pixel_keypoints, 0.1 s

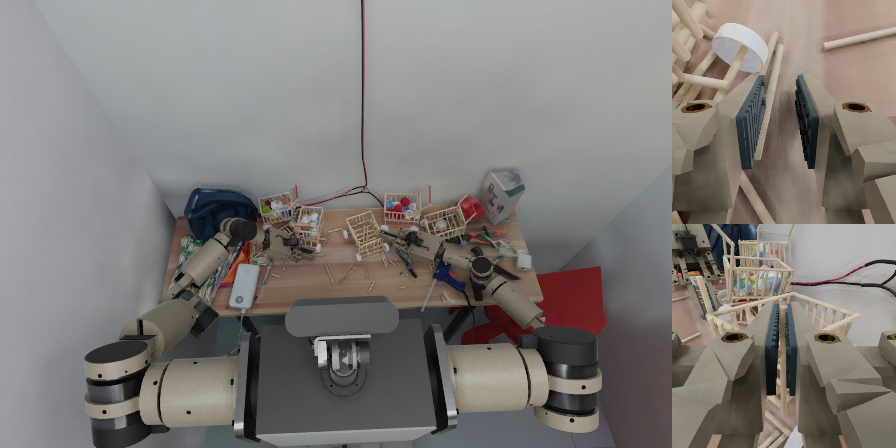R 156 33 1307, -83 -28 47, 48 -78 39, 4. L -92 104 1401, 71 30 64, 12 84 -52, 17. Camera 1267, -2 -52 -85

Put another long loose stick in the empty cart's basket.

R583533500548518501549513499 L446532499474555497473537501
